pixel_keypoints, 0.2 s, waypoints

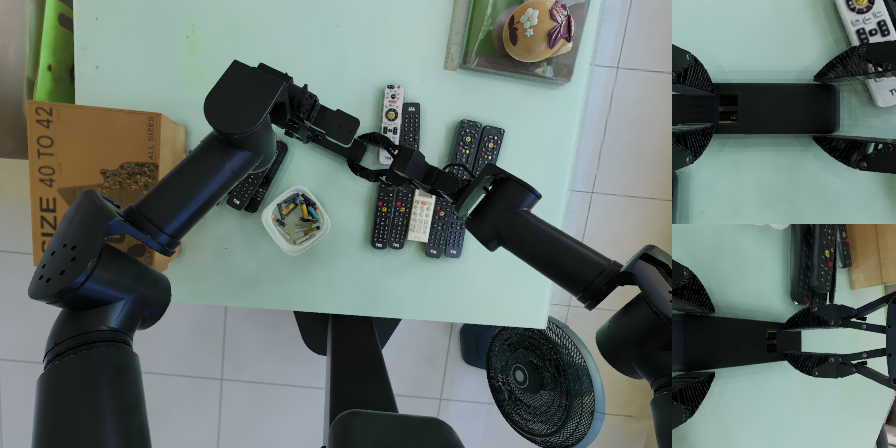R 50 -170 750, -74 -43 52, 43 -89 -11, 51. L -59 -220 726, 12 -7 99, -43 89 11, 26. Camera 788, 0 13 -99

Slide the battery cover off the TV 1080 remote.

R564418500519401497524383503 L457331497462370499474333496
